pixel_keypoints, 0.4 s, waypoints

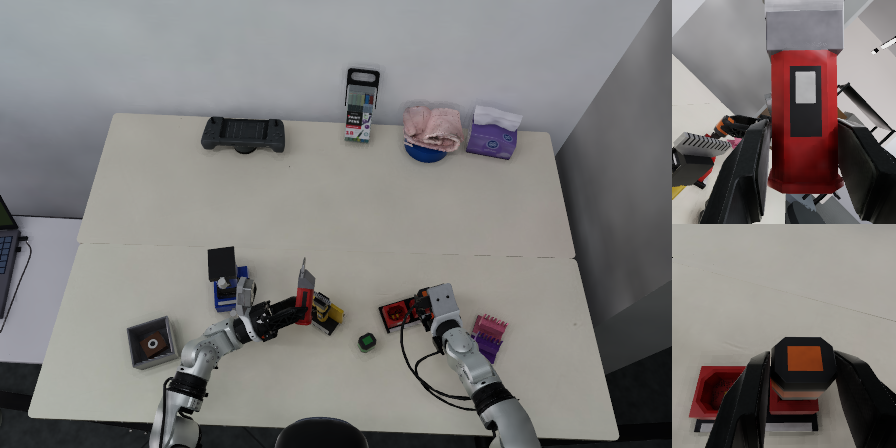R 190 151 1068, -25 -50 83, 95 -27 13, 36. L -62 150 931, 91 -39 -12, -1 28 -96, 36. Camera 1099, 1 -47 -88

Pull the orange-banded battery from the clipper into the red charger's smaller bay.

R613668507584613509593608504 L408658500466625519466619482
